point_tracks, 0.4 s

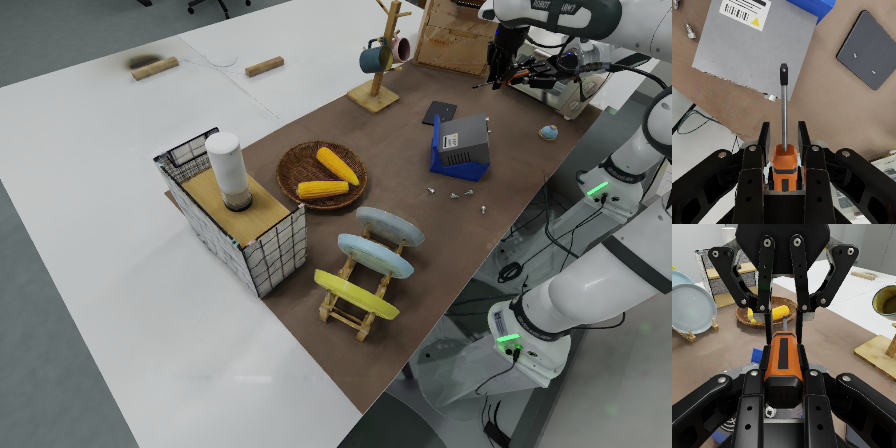R 518 -425 885, -97 22 0, -19 -82 54, 25. L 461 -413 884, 13 51 85, -17 -83 53, 30. Camera 743, 8 -55 -83
0: (553.9, 68.9, 0.885)
1: (517.8, 82.5, 0.873)
2: (509.9, 73.8, 0.897)
10: (509.1, 39.6, 0.782)
11: (490.8, 77.1, 0.897)
12: (498.4, 87.2, 0.871)

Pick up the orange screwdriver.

0: (553.9, 69.2, 0.886)
1: (515.6, 80.4, 0.880)
2: (512.1, 76.5, 0.891)
10: (516.3, 31.2, 0.749)
11: (496.2, 71.2, 0.864)
12: (504.3, 81.5, 0.837)
